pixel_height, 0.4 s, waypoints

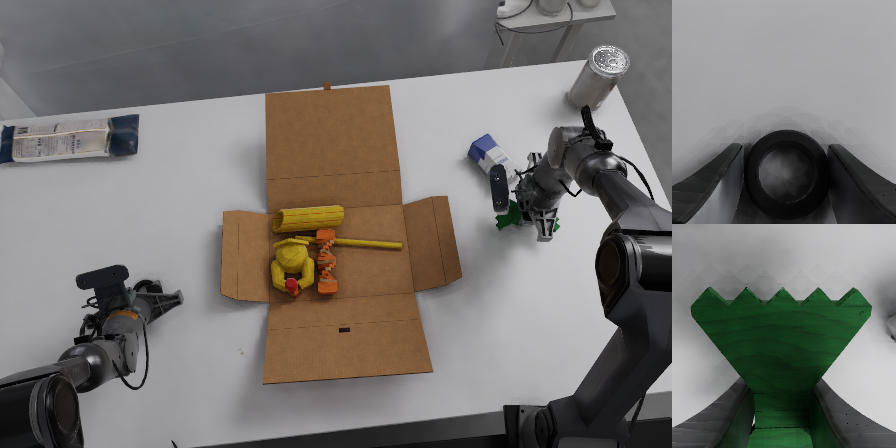R 322 835 416, -1 100 4, 5 -4 100, 28. L -371 862 282, -16 72 67, 97 -2 25, 43. Camera 875, -3 90 43, 100 3 0

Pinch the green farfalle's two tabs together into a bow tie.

R530206070500500500472 L144291013500500500457
